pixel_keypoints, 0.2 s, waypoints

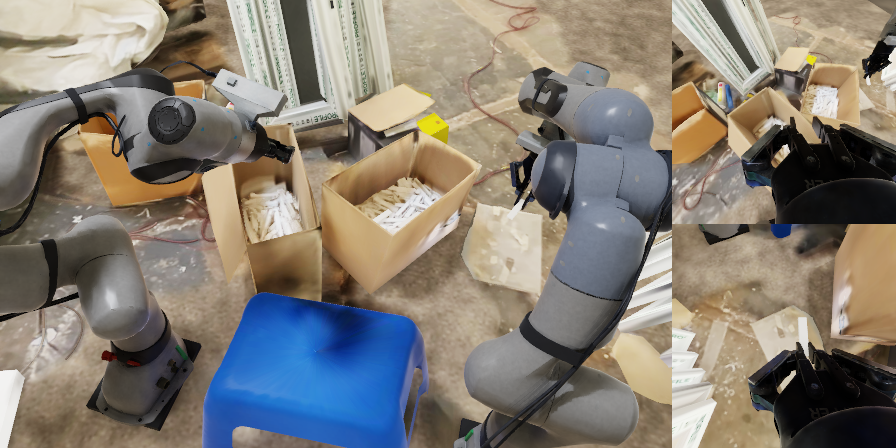R 451 -51 1369, -30 83 46, -77 -50 39, 15. L -112 -149 1118, 36 -1 93, 86 39 -33, 36. Camera 1184, 0 -64 -77

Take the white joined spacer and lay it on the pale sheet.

R701442542684507543678501538 L414377500455394501434382499
